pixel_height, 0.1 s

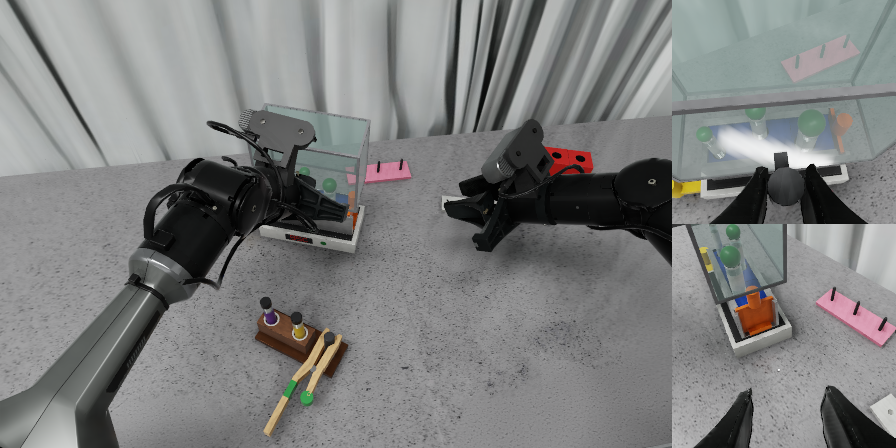R 168 495 420, -68 54 49, 58 0 81, 33. L -50 488 432, 25 66 71, 94 0 -33, 17. Camera 657, 0 80 60, 100 0 0

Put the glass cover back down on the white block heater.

R462198162500500500501 L299189163501500499483
